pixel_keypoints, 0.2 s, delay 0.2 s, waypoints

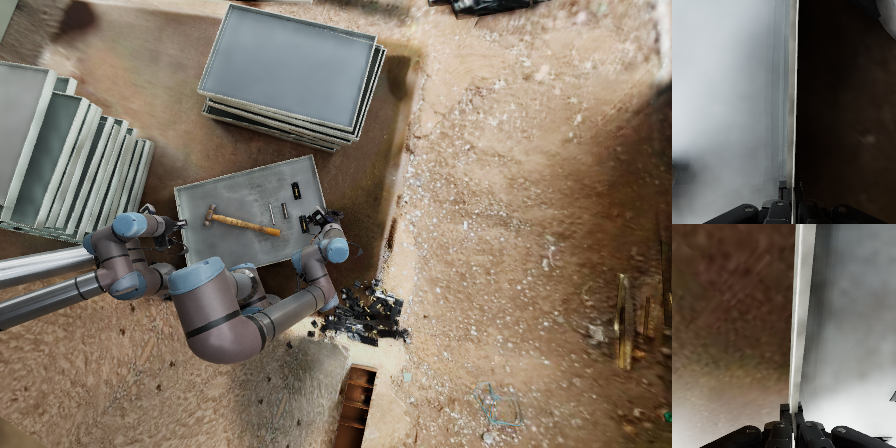R -42 -57 1163, -16 -49 85, -97 24 -4, 4. L -651 10 1157, -3 2 100, -97 24 -3, 4. Camera 1211, 0 -13 -99

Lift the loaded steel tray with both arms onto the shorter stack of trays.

R492502495491481496488481497 L328489500343492500346491500
